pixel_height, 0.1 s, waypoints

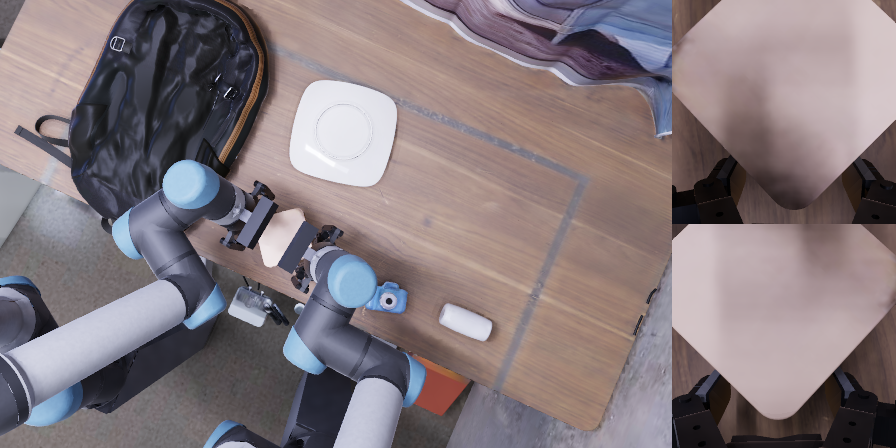R -56 1188 6, -29 94 17, 52 1 86, 58. L -150 1189 62, 28 94 -17, -50 -1 -87, 58. Camera 1252, 0 100 5, 100 0 0

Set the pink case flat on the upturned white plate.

R306251070501499501499 L264225070501502498500
